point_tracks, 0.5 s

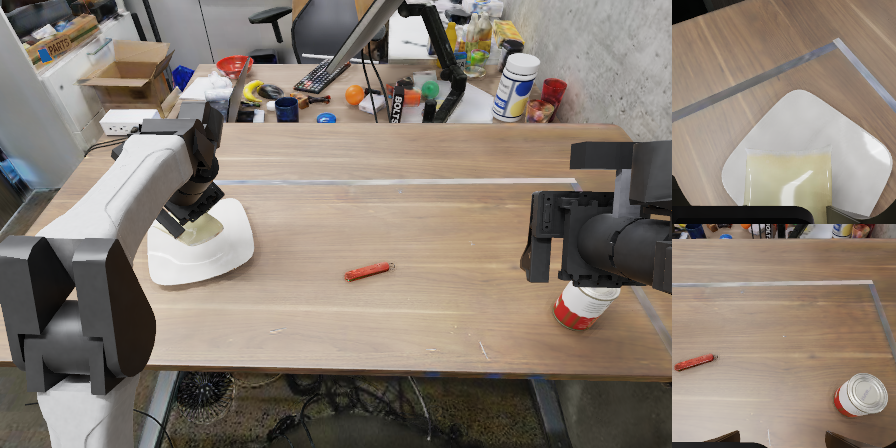R 278 52 504, 2 -10 99, 100 1 -2, 74. L -264 1 714, -54 27 80, 52 -64 57, 59. Camera 641, -2 -69 -73
0: (621.9, 291.1, 0.384)
1: (518.5, 264.8, 0.505)
2: (593.6, 265.9, 0.503)
10: (207.4, 203.5, 0.618)
11: (204.4, 210.5, 0.737)
12: (172.0, 238.9, 0.692)

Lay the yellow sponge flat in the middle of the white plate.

0: (621.8, 291.1, 0.384)
1: (518.5, 264.8, 0.505)
2: (593.6, 266.0, 0.503)
10: (207.4, 221.5, 0.703)
11: (212.7, 224.9, 0.825)
12: (183.6, 243.2, 0.793)
